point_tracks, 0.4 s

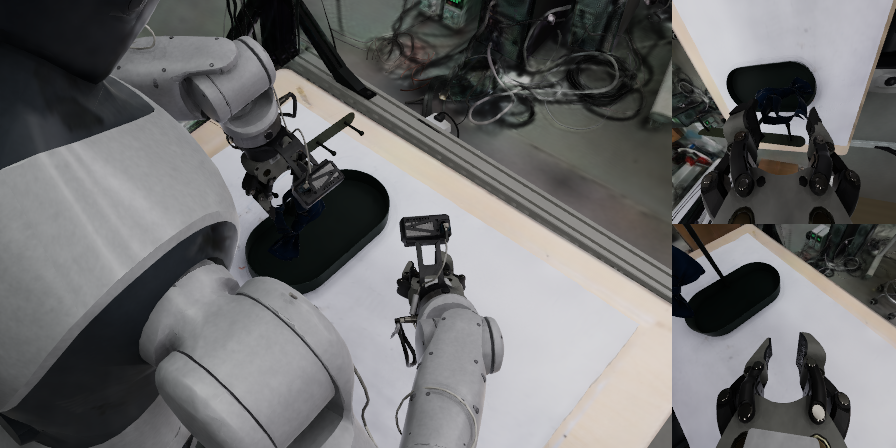R 134 66 1283, -9 -38 92, 99 -8 6, 35. L -72 -39 1266, 26 60 75, -74 62 -24, 60. Camera 1186, 0 -61 -79
0: (439.4, 303.0, 1.172)
1: (406.0, 268.2, 1.281)
2: (441.2, 265.3, 1.285)
10: (262.1, 144.6, 1.176)
11: (268.1, 214.6, 1.257)
12: (308.2, 182.0, 1.276)

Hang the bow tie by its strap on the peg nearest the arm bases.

0: (439.3, 303.0, 1.172)
1: (405.9, 268.3, 1.281)
2: (441.2, 265.3, 1.285)
10: (251.3, 134.4, 1.186)
11: (267.8, 196.1, 1.272)
12: (287.9, 180.0, 1.282)
